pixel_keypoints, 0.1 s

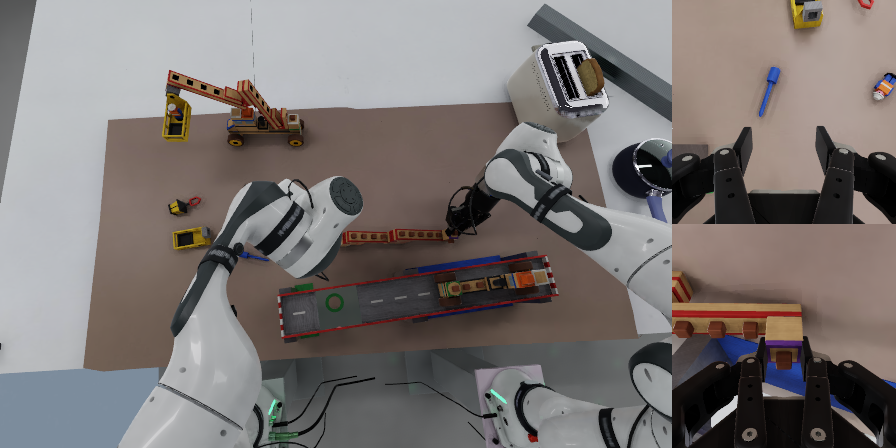R 344 23 905, -30 68 67, 93 4 37, 31. L -155 32 787, -51 23 83, -7 -97 23, 57. Camera 934, 1 -23 -97

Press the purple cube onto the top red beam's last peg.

R642467500613511505621512495 L458503500439495501440543499
